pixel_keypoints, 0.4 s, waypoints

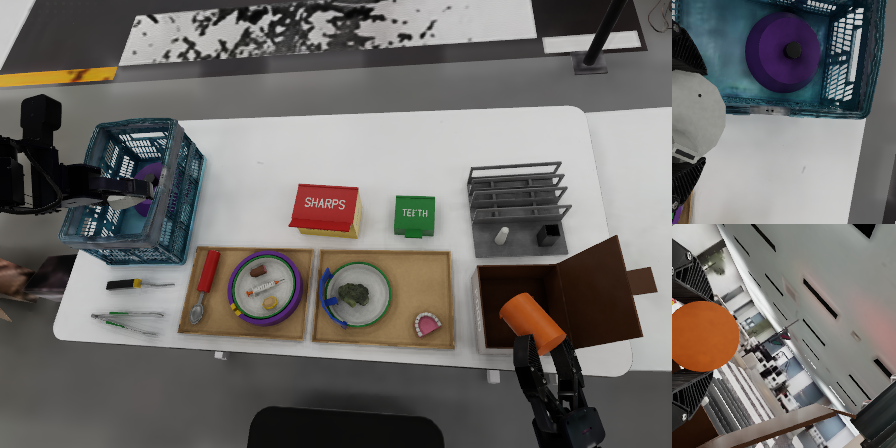R 310 171 639, -20 -94 28, 85 -2 52, 56. L -384 -53 794, 28 6 96, 95 -13 -27, 72. Camera 858, -16 -41 -90

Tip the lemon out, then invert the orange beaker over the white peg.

R726794473685667514711666493 L228429520294451530259454511
